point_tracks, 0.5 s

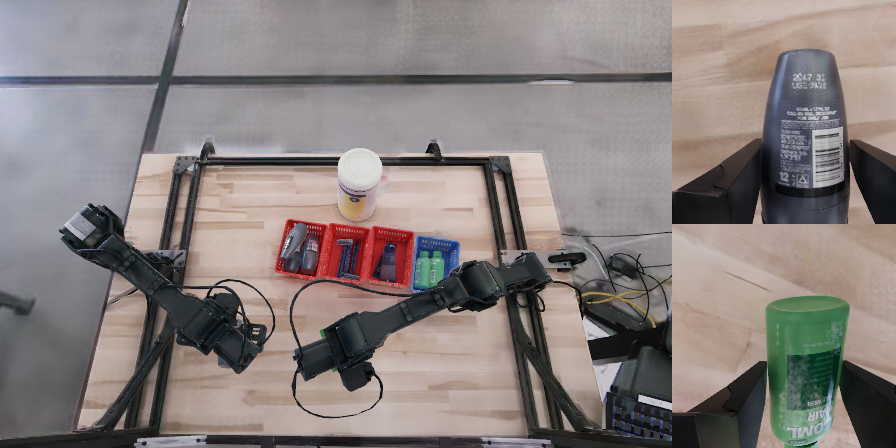R -5 295 939, -18 38 91, -90 30 -31, 37. L -246 273 953, 1 41 91, 99 9 -5, 44. Camera 1050, -1 -41 -91
0: (344.2, 346.0, 0.830)
1: (345.0, 347.0, 0.948)
2: (322.6, 356.8, 0.930)
10: (216.8, 332.0, 0.843)
11: (244.4, 341.9, 0.951)
12: (217.5, 339.0, 0.955)

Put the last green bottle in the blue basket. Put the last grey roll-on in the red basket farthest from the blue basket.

0: (345.6, 343.7, 0.812)
1: (341.8, 347.0, 0.927)
2: (324.5, 354.4, 0.912)
10: (213.8, 330.6, 0.826)
11: (239.4, 340.4, 0.934)
12: (218.3, 338.2, 0.937)
